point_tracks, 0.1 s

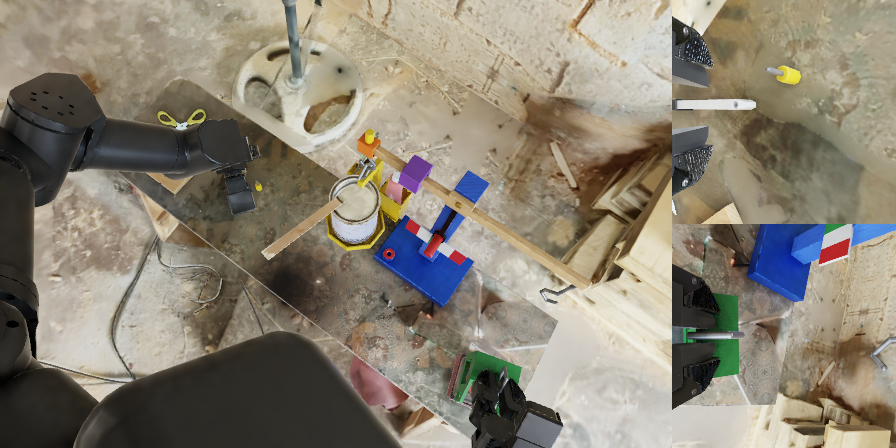R 293 287 804, 26 -40 88, 93 34 -12, 12. L -237 -159 1058, -13 -8 99, -96 26 -11, 36. Camera 995, 0 -36 -93
0: (501.9, 435.2, 0.698)
1: (488.4, 377.7, 0.805)
2: (505.6, 384.6, 0.802)
10: (232.3, 154.0, 0.939)
11: (225.7, 160.7, 1.055)
12: (248.8, 155.1, 1.061)

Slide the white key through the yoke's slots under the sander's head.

0: (501.9, 435.1, 0.698)
1: (491.7, 378.9, 0.805)
2: (502.4, 383.1, 0.802)
10: (232.6, 154.5, 0.940)
11: (226.4, 161.1, 1.055)
12: (248.8, 155.7, 1.061)
